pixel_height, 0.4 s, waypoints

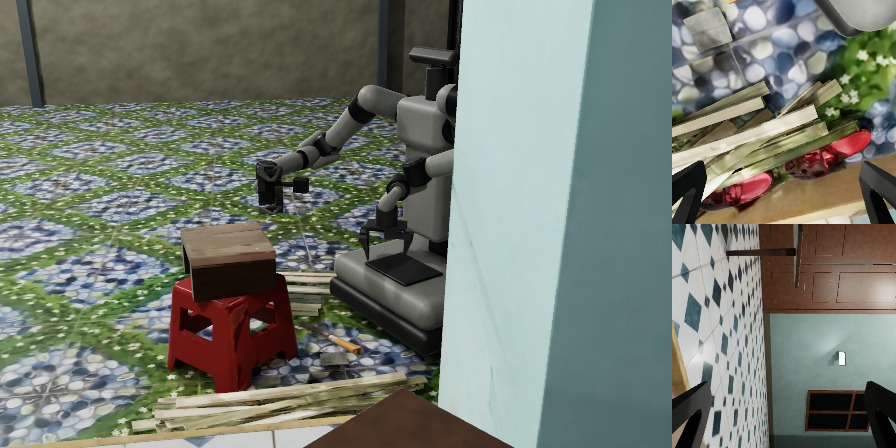R -170 542 1696, 16 1 -99, 1 -100 -1, 88. L 129 673 1597, 1 100 -1, 98 -1 -18, 89. Camera 1032, 0 34 94, 100 0 0

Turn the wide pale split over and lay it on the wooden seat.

R272197490500500500501 L359303280470518529499
